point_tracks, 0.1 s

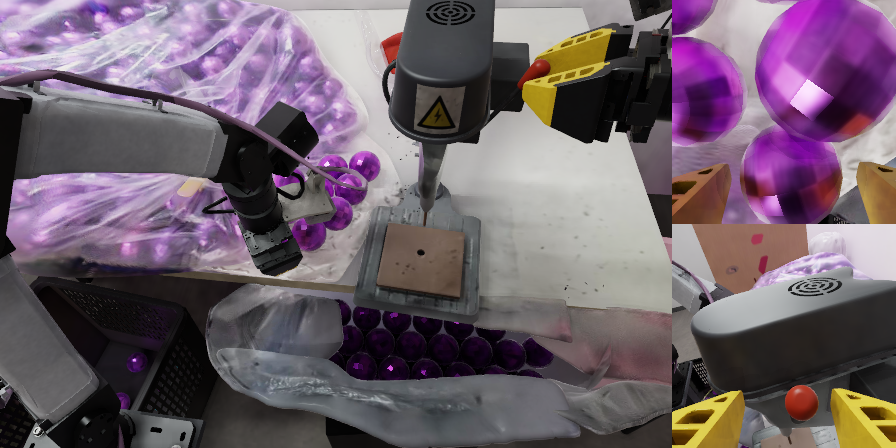R 185 -131 403, -88 -21 44, 46 -65 61, 49. L -97 23 680, 3 41 91, 42 82 -39, 72. Camera 584, -8 -60 -80
0: (708.9, 87.6, 0.351)
1: (535.6, 96.1, 0.382)
2: (549.3, 61.1, 0.424)
10: (256.4, 202.9, 0.571)
11: (283.1, 265.3, 0.662)
12: (261.0, 214.1, 0.698)

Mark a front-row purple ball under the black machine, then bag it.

0: (695.6, 86.0, 0.356)
1: (525.4, 92.2, 0.391)
2: (542.7, 58.3, 0.432)
10: (257.6, 204.5, 0.578)
11: (284.7, 265.5, 0.669)
12: (262.7, 215.8, 0.705)
